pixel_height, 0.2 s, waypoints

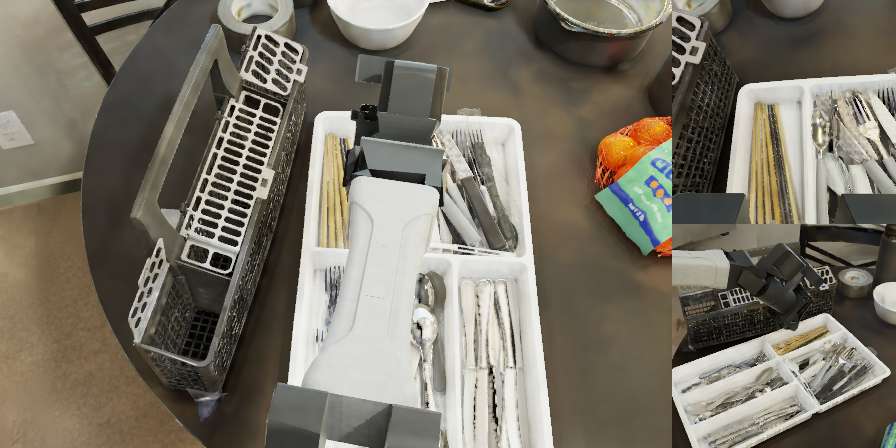R 34 636 417, -7 74 67, 99 14 -5, 16. Camera 759, -1 87 50, 100 1 0

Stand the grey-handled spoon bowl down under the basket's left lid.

R400203069492501508502
